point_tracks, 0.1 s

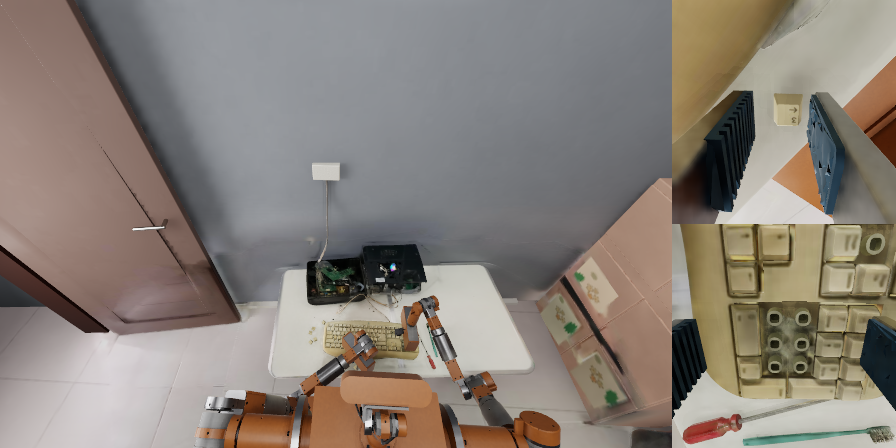R 313 525 1302, 0 70 71, 4 -71 70, 70. L 91 617 1267, 0 71 71, 61 56 -56, 25. Camera 1374, 0 -70 -71
0: (409.5, 327.6, 1.217)
1: (406.0, 349.5, 1.270)
2: (403.4, 329.8, 1.334)
10: (357.9, 352.9, 1.182)
11: (359.8, 367.8, 1.254)
12: (353.2, 359.3, 1.279)

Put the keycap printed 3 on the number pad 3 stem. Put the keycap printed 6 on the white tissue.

0: (404.0, 330.0, 1.209)
1: (400.4, 347.3, 1.276)
2: (398.5, 336.2, 1.312)
10: (350.0, 344.7, 1.173)
11: (352.1, 360.1, 1.245)
12: (346.0, 351.7, 1.270)
